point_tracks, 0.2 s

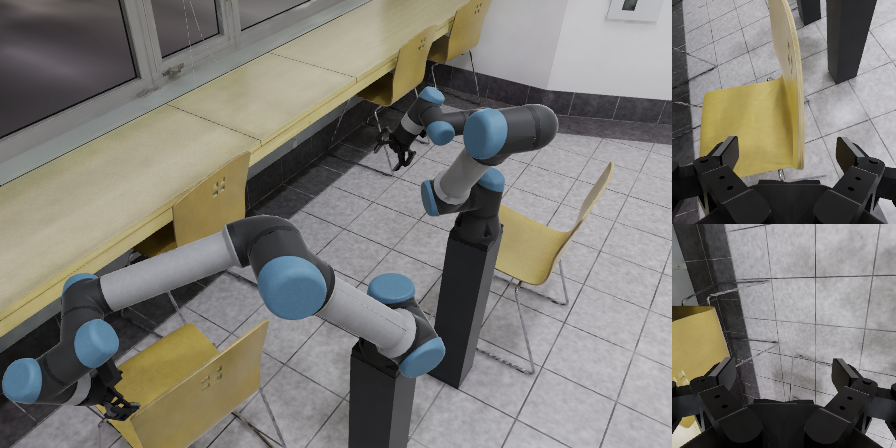R 172 -220 2018, -47 64 60, 69 70 -20, 85. L -461 366 1283, 32 31 89, 59 67 -45, 85. Camera 1249, 0 -78 -62
0: (404.3, 135.0, 1.946)
1: (374.9, 150.3, 2.029)
2: (396.3, 170.7, 2.008)
10: (88.5, 386.8, 1.176)
11: (136.9, 409.8, 1.260)
12: (116.5, 371.6, 1.307)

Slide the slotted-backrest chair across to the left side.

0: (403.1, 135.8, 1.941)
1: (373.4, 151.5, 2.023)
2: (395.0, 171.8, 2.001)
10: (88.4, 386.8, 1.176)
11: (136.8, 409.8, 1.260)
12: (116.4, 371.6, 1.306)
